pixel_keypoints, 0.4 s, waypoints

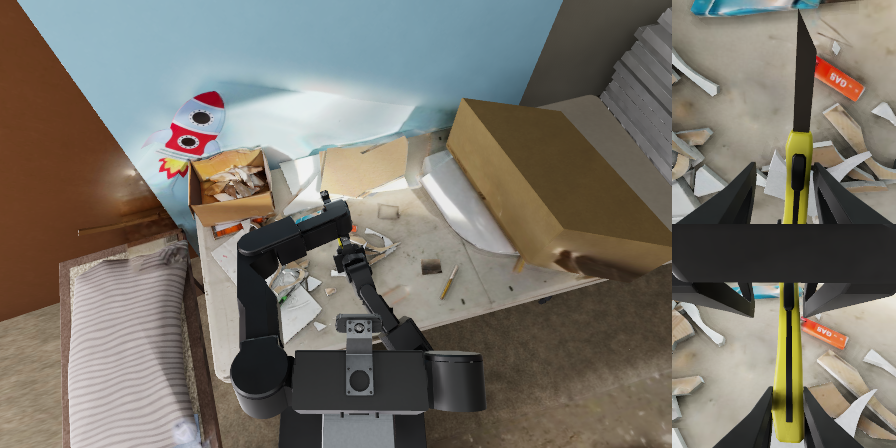R 24 80 1359, -27 -40 88, 94 -32 14, 19. L -7 17 1373, -4 34 94, 93 -32 15, 39. Camera 1355, -2 -48 -88

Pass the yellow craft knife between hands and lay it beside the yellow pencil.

R530581499515556501521552500 L491495478499512478484516481
